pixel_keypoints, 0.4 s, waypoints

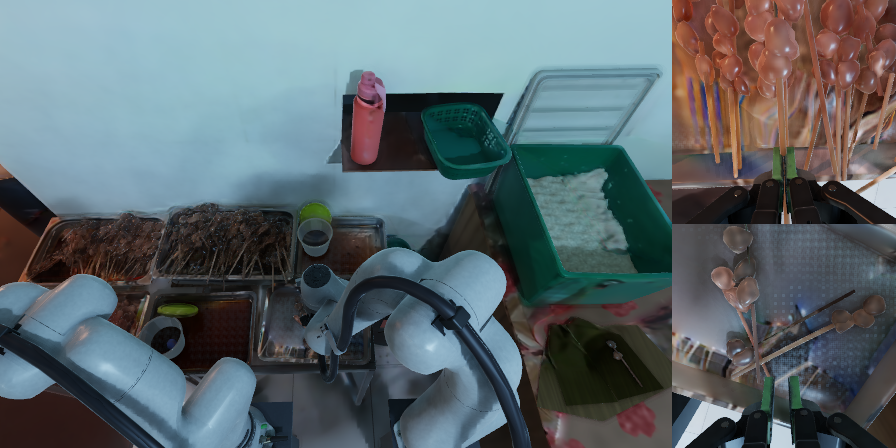R -46 317 1175, 0 56 83, 91 -34 23, 16. L -846 384 1167, 1 59 81, 100 -2 1, 5. Camera 1277, 0 -56 -83

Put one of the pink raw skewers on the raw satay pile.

R473630529469653526482646527 L219668524244686521239687521
